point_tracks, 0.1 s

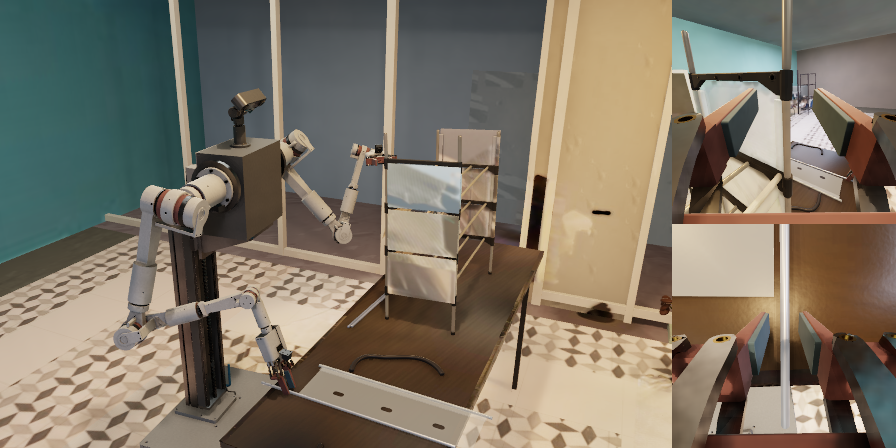R -146 501 1819, 33 93 16, -46 31 -83, 27. L 171 -221 2107, 8 20 -98, -99 8 -7, 50. Camera 1114, 0 -94 -34
0: (275.0, 351.9, 1.800)
1: (292.4, 382.8, 1.838)
2: (284.3, 391.1, 1.799)
10: (378.9, 158.9, 2.224)
11: (374.4, 162.8, 2.105)
12: (393.7, 161.4, 2.109)

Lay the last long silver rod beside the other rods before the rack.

0: (275.1, 352.9, 1.801)
1: (292.6, 383.6, 1.840)
2: (284.3, 392.1, 1.800)
10: (379.0, 159.0, 2.224)
11: (374.4, 162.9, 2.105)
12: (393.9, 161.4, 2.109)
